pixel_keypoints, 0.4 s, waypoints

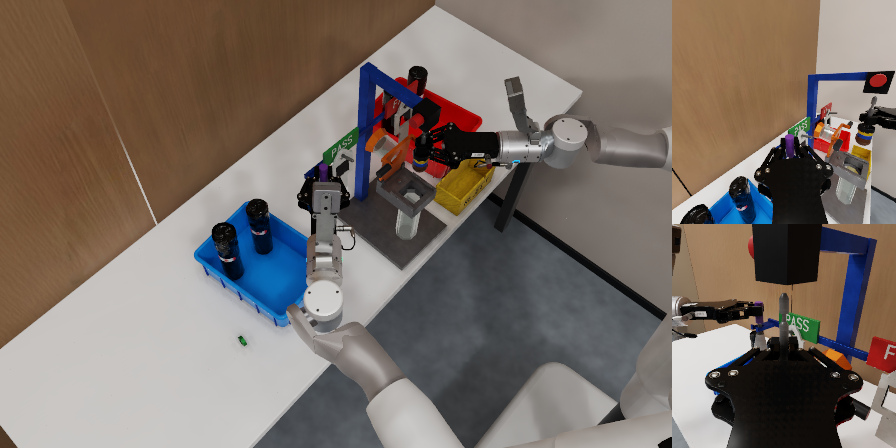R 150 -140 1144, -100 1 -1, -1 -84 54, 8. L -22 -91 1126, -2 -85 53, 100 -1 1, 15. Camera 1183, 0 -55 -84

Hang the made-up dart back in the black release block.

R650385501584390502583377499 L488512507492427506482426506
